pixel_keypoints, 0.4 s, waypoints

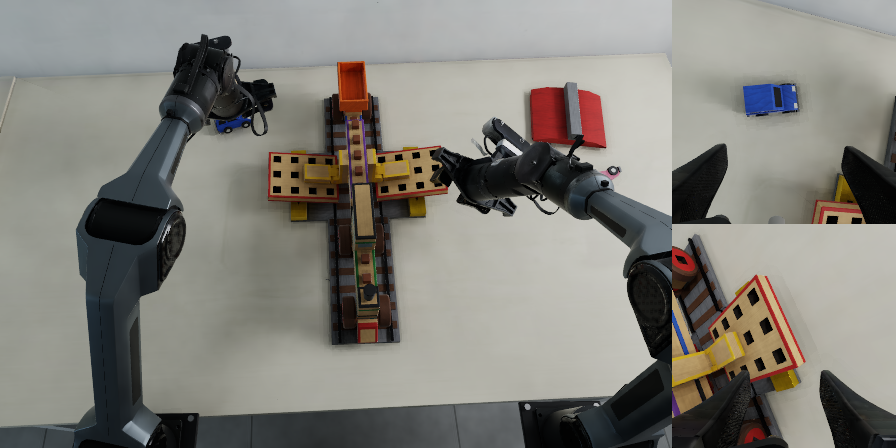R 197 -64 859, -35 2 94, 79 55 29, 58. L -183 -201 895, -3 4 100, 97 -23 4, 95. Camera 827, 0 -43 -90

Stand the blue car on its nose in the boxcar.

R659434500597424499631464501 L391301544425309543362337528
